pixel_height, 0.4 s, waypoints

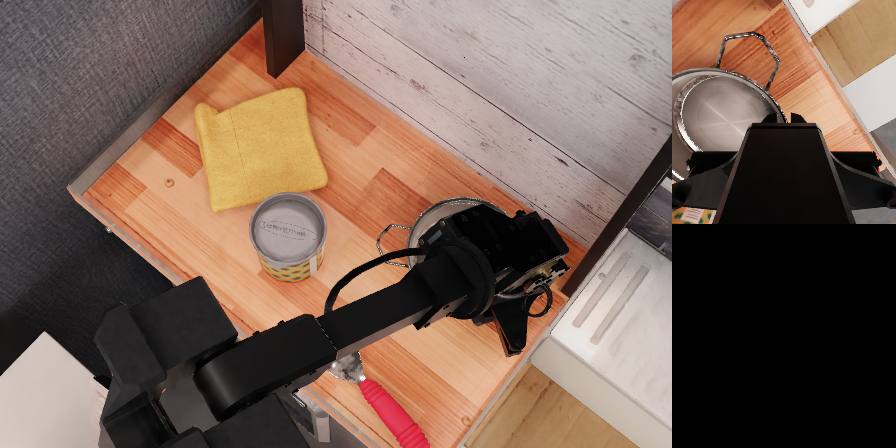R 123 715 203, -2 100 -1, 26 0 -97, 10. Camera 777, 0 93 36, 100 0 0

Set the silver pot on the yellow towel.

R354170118501446500490
